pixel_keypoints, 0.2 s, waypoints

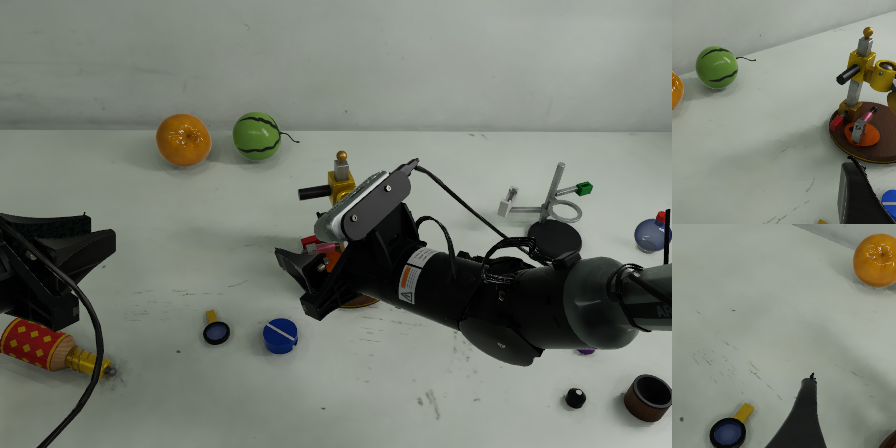R -28 17 572, -73 -22 65, 64 -56 53, 58. L -203 11 464, 53 -31 79, 83 39 -40, 25. Camera 527, 1 -74 -67

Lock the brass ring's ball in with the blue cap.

R542543453424552476485493486 L117616506271543509239515505
